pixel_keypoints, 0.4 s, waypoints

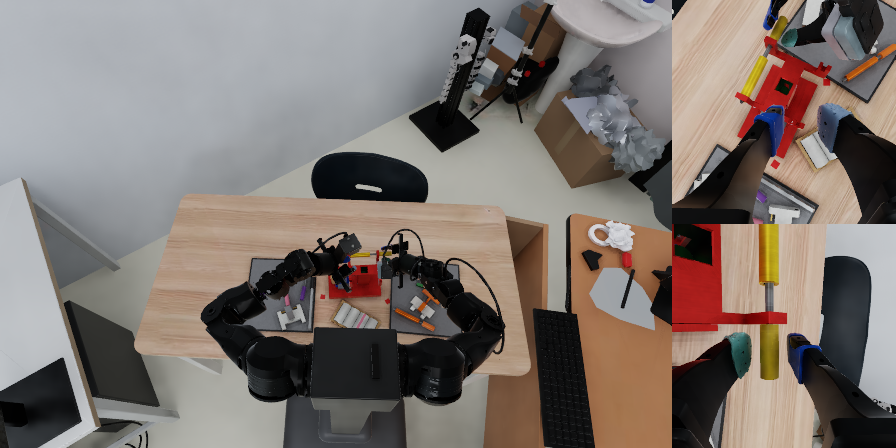R 148 93 1208, -55 -21 81, -5 -96 -29, 23. L 37 110 1077, 62 9 78, 47 76 -46, 24. Camera 1246, -2 -47 -88

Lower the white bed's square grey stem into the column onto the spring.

R585570462556565467556539468 L457584521490598521482575524
